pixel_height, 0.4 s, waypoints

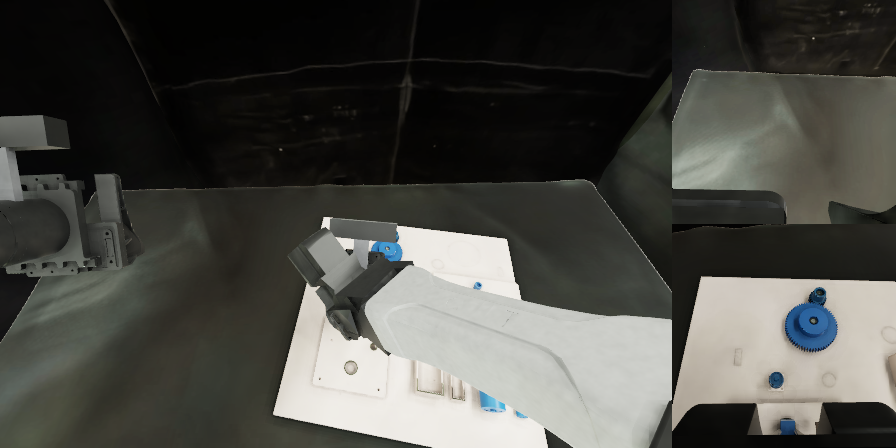R 38 514 245, 17 74 66, 98 -7 -18, 9. L -297 331 227, -6 69 73, 100 2 6, 74. Camera 546, -2 78 63, 100 2 0

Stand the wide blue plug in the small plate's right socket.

R364300032499500500514 L107252215500500500500
